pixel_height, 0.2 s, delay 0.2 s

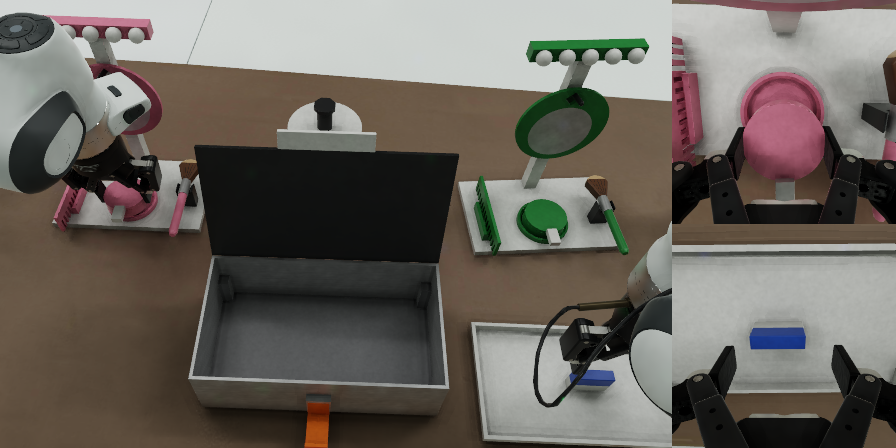R 343 670 276, 1 100 0, 100 -1 -5, 78. L -314 690 558, 0 98 18, 100 0 -2, 64. Camera 733, 1 81 59, 100 -1 0

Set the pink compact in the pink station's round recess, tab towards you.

R607368064500500500499 L127190042502503500459
